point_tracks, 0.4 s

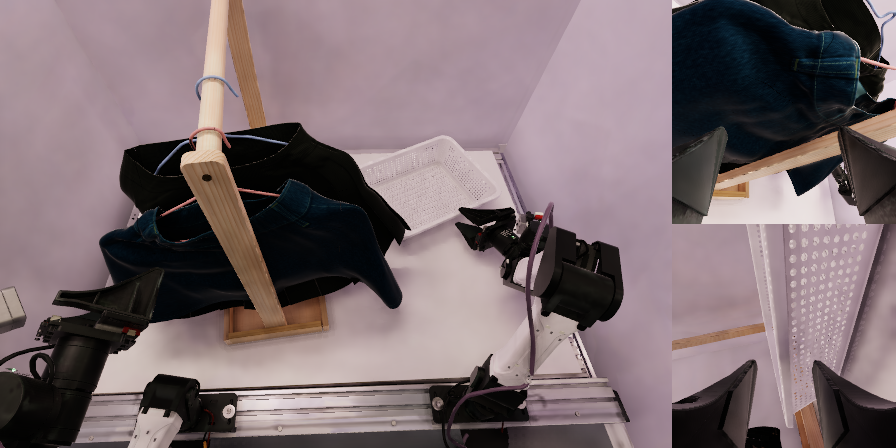R 335 -15 935, -38 -62 69, 6 73 68, 46. L -280 88 513, 3 -82 57, 63 -43 -65, 91. Camera 853, 0 -56 -83
0: (496.2, 248.6, 0.852)
1: (466.8, 208.5, 0.912)
2: (462.3, 227.2, 0.957)
10: (107.9, 374.1, 0.445)
11: (151.9, 272.0, 0.477)
12: (130.8, 296.8, 0.549)

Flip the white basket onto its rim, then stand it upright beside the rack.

0: (493.9, 245.3, 0.856)
1: (463.4, 207.6, 0.919)
2: (459.8, 223.3, 0.958)
10: (107.8, 374.1, 0.445)
11: (151.9, 272.0, 0.477)
12: (130.8, 296.8, 0.549)
